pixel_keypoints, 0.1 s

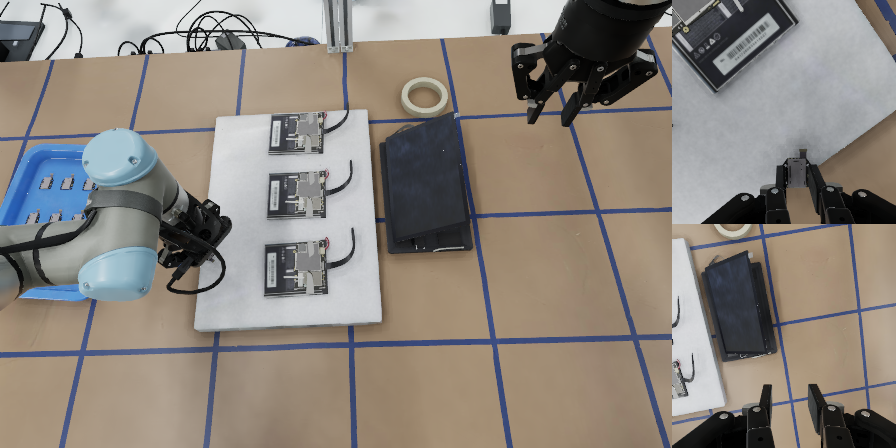R 252 -130 507, 7 41 91, 99 10 -12, 34. L -241 47 791, 5 41 91, -57 76 -31, 24. Camera 778, -5 -41 -91

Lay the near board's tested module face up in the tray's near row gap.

R762210500687332500739337499 L304483518332532519336518511
